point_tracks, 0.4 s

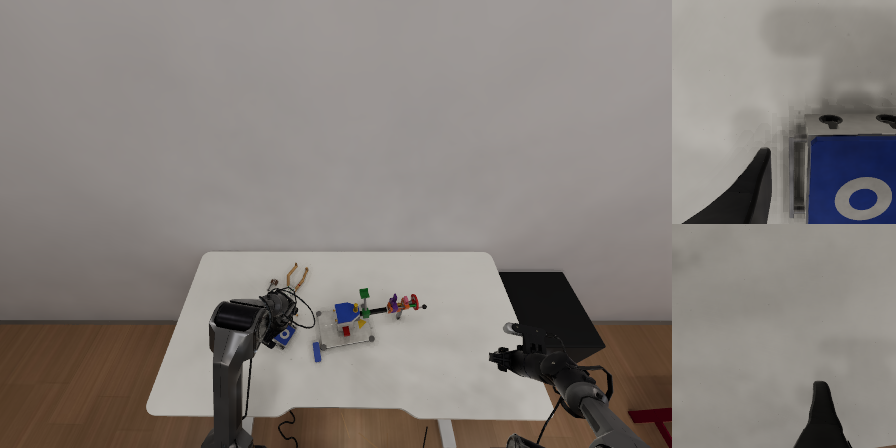R 449 355 794, 2 30 95, 98 17 -7, 42. L -193 353 1007, -17 59 79, 48 -65 59, 99. Camera 1019, -2 -67 -75
0: (533.6, 365.1, 0.679)
1: (494.0, 356.1, 0.796)
2: (518.1, 360.8, 0.791)
10: (279.0, 316.8, 0.912)
11: (288.7, 314.7, 1.042)
12: (267.5, 345.1, 0.972)

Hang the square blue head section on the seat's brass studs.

0: (533.6, 365.0, 0.679)
1: (493.8, 356.0, 0.796)
2: (518.2, 360.8, 0.791)
10: (278.9, 318.7, 0.927)
11: (288.5, 316.0, 1.057)
12: (267.6, 346.4, 0.987)
